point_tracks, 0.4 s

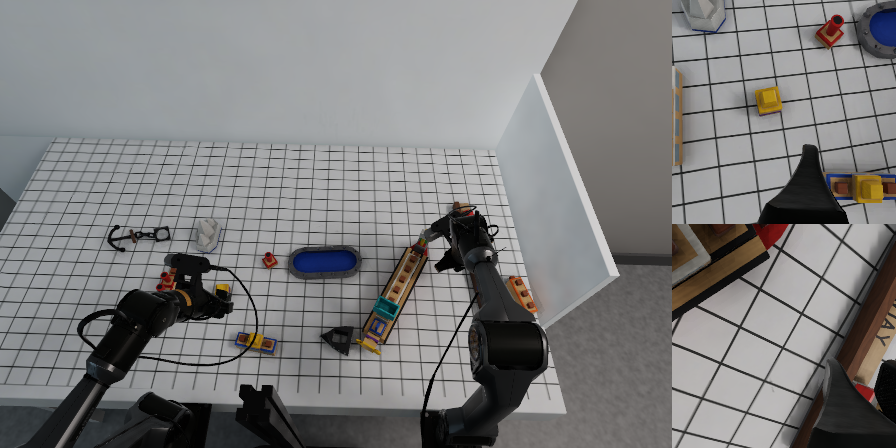R 304 91 987, 17 34 92, 87 -49 3, 25. L -255 150 843, 19 3 98, 97 13 -19, 56. Camera 988, 2 -54 -84
0: (466.6, 246.9, 0.876)
1: (452.2, 265.6, 0.986)
2: (468.0, 256.6, 0.987)
10: (181.8, 305.2, 0.725)
11: (230.8, 298.8, 0.836)
12: (197.7, 292.7, 0.850)

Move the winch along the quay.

0: (483.3, 249.9, 0.881)
1: (473.2, 270.9, 0.987)
2: (483.9, 257.3, 0.992)
10: (181.8, 305.2, 0.725)
11: (230.8, 298.8, 0.836)
12: (197.8, 292.8, 0.850)
